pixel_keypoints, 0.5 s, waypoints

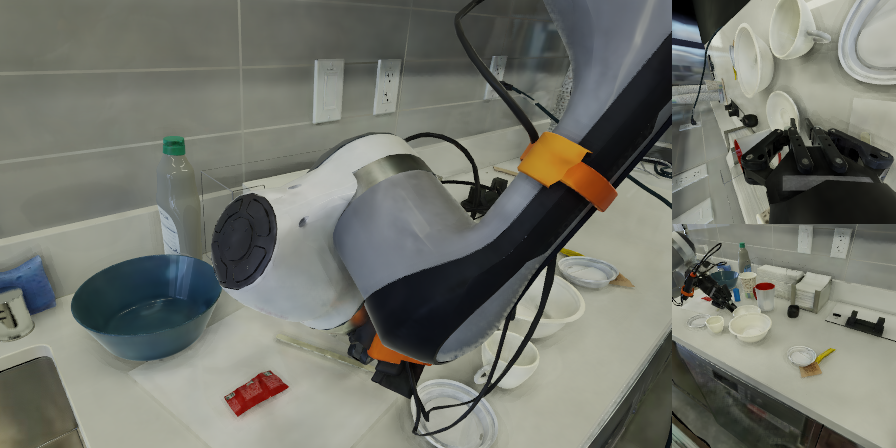R 91 130 583, 46 34 82, -45 89 -12, 22. Camera 396, 6 -90 -44

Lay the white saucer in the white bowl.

R532620524573620522559666521
